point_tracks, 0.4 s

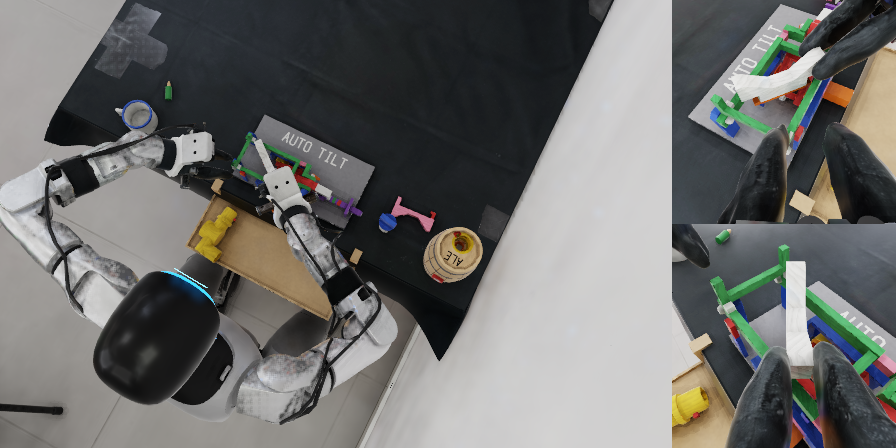R -113 -85 1168, -37 -67 65, 91 -41 10, 14. L -195 -106 1142, 80 10 60, 3 98 -21, 22. Camera 1220, 0 -19 -98
0: (296.3, 221.3, 1.091)
1: (266.4, 181.8, 1.167)
2: (283.2, 174.4, 1.170)
10: (163.7, 154.4, 1.070)
11: (227.6, 176.6, 1.137)
12: (227.7, 154.0, 1.146)

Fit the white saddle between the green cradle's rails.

0: (296.8, 221.0, 1.094)
1: (270.2, 180.2, 1.170)
2: (280.1, 175.8, 1.172)
10: (163.8, 154.4, 1.070)
11: (227.7, 176.4, 1.137)
12: (227.7, 154.4, 1.146)
